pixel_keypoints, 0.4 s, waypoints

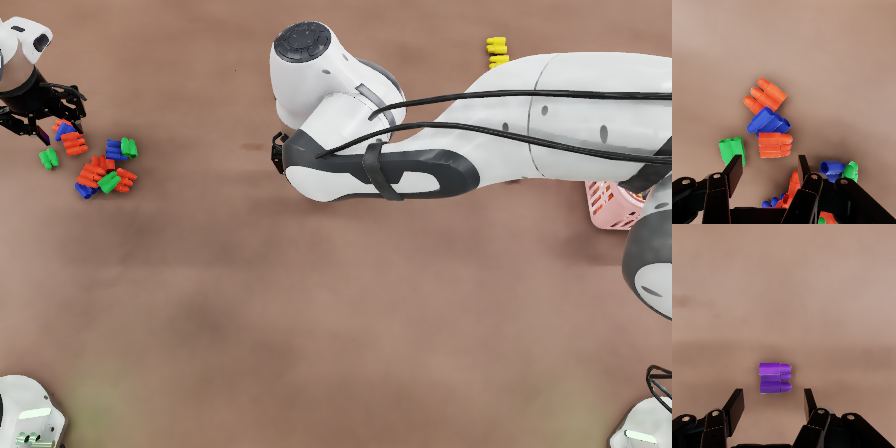R -35 -82 930, 0 38 93, 100 0 0, 62. L -514 -171 967, 0 38 93, 94 -32 13, 59. Camera 892, 0 -38 -93

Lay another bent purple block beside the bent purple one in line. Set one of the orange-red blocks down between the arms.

R479398549459445543502443544 L208325544262369539219388540
